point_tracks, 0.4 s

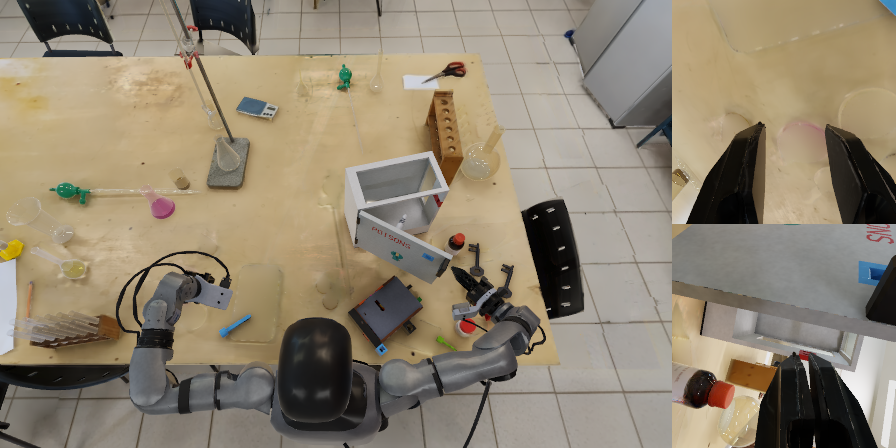R 302 118 887, -58 -62 53, -24 -49 -84, 4. L -326 164 896, 5 18 98, -32 93 -16, 33. Camera 1024, -1 -44 -90
0: (493.9, 305.7, 0.824)
1: (455.0, 272.3, 0.897)
2: (455.5, 268.7, 0.877)
10: (186.9, 288.0, 0.778)
11: (204.8, 297.9, 0.892)
12: (212.6, 278.1, 0.900)

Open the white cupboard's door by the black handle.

0: (474.6, 289.3, 0.886)
1: (440.9, 263.5, 0.975)
2: (438.4, 261.1, 0.961)
10: (186.9, 288.0, 0.778)
11: (204.8, 297.9, 0.891)
12: (212.6, 278.0, 0.900)
